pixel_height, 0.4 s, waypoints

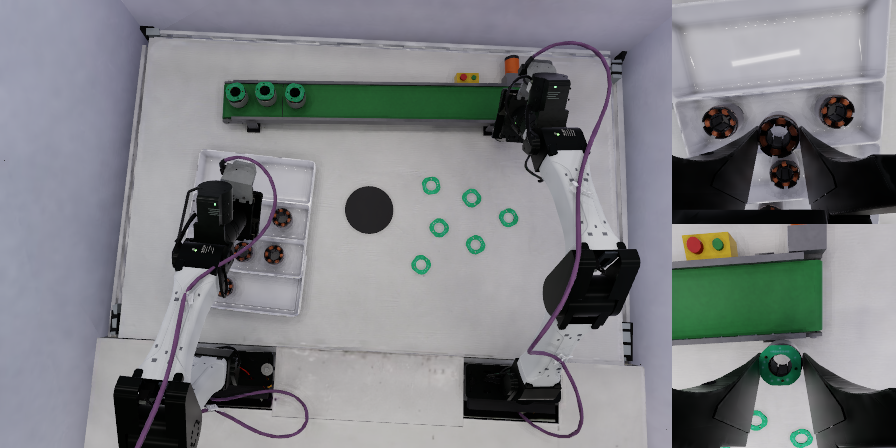R 370 982 372, 3 80 60, 100 1 -7, 44. L -194 984 174, 13 80 59, 98 -1 -21, 43. Camera 1064, 0 99 15, 100 0 0

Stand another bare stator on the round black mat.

R512116086505502499456 L242208111506500500457
